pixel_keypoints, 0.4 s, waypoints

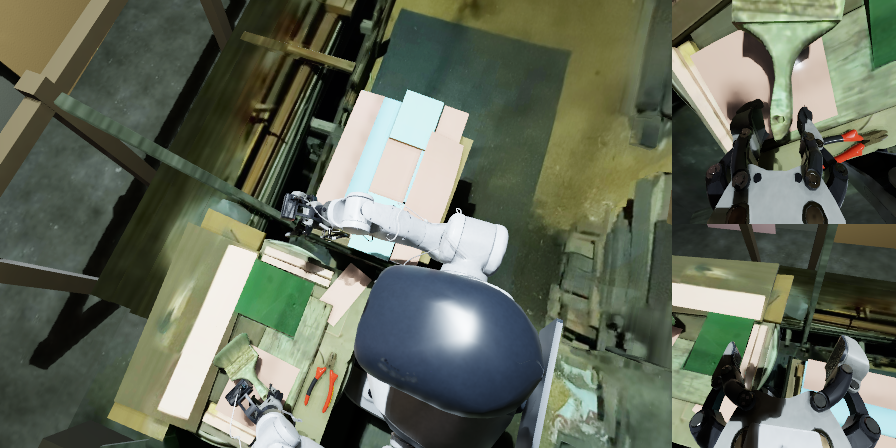R -139 -26 1121, -82 0 58, 17 -95 24, 120. L -212 515 1122, -28 -4 96, 69 -70 18, 43. Camera 1296, 0 -26 -96

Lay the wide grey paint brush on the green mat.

L456698535451673528446680534
